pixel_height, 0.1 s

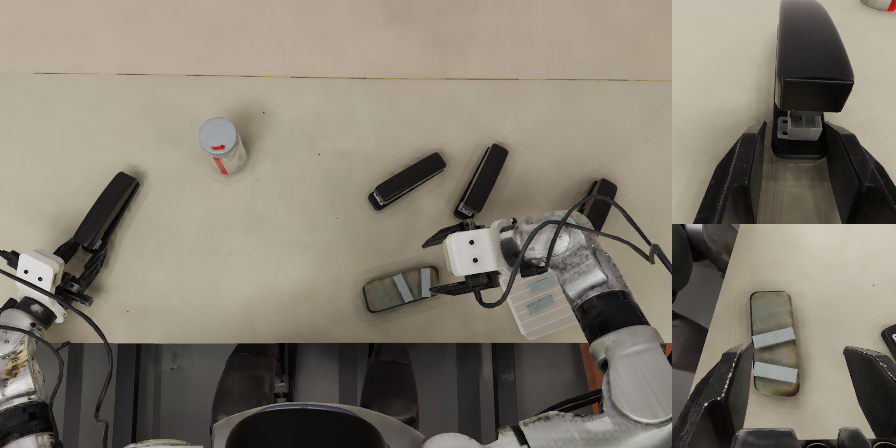R 152 755 69, -69 71 -13, -18 0 98, 51. L -313 833 105, 39 44 81, 90 0 -43, 29. Camera 855, 3 99 16, 100 -3 0

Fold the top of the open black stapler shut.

R435267099500500500501 L069242024501485499471
